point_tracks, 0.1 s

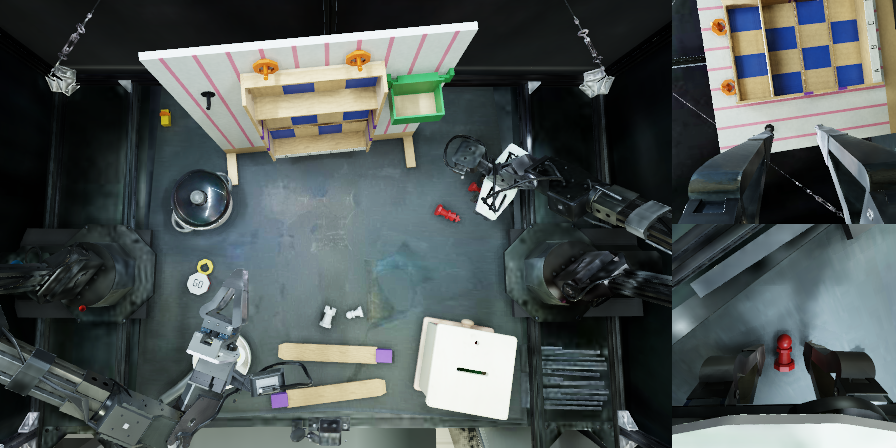R 312 -74 847, -12 4 99, -50 86 -9, 36. L -137 76 569, 36 -90 23, -9 21 97, 30. Camera 855, 1 -11 -99
0: (513.1, 181.3, 0.728)
1: (487.8, 178.2, 0.850)
2: (475.5, 200.4, 0.845)
10: (204.4, 358.4, 0.542)
11: (243.6, 278.1, 0.594)
12: (238.4, 275.3, 0.545)

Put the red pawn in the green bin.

0: (509.4, 184.0, 0.739)
1: (485.2, 181.5, 0.861)
2: (473.3, 203.6, 0.855)
10: (204.4, 358.5, 0.542)
11: (243.6, 278.2, 0.593)
12: (238.4, 275.4, 0.545)
